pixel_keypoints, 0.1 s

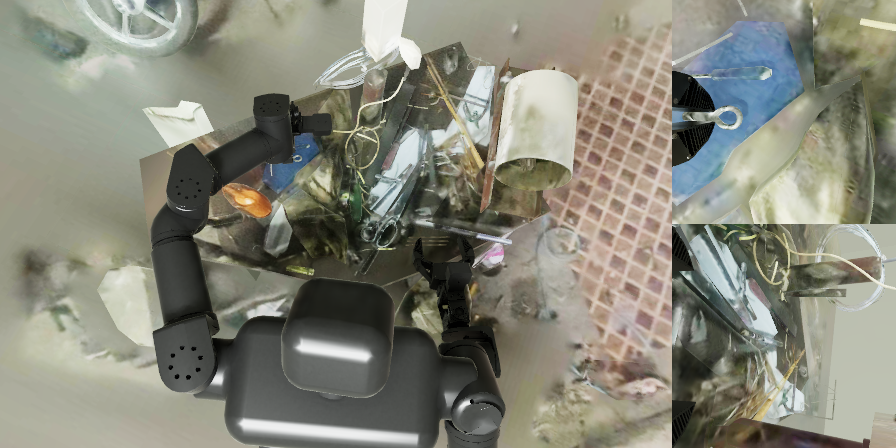R 258 27 1200, -6 -82 57, 100 -5 3, 94. L -135 -186 1335, -1 31 95, 8 95 -30, 8. Camera 1254, 1 -30 -95

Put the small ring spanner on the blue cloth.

R610578500578517500625514500 L448372501453407502452398500
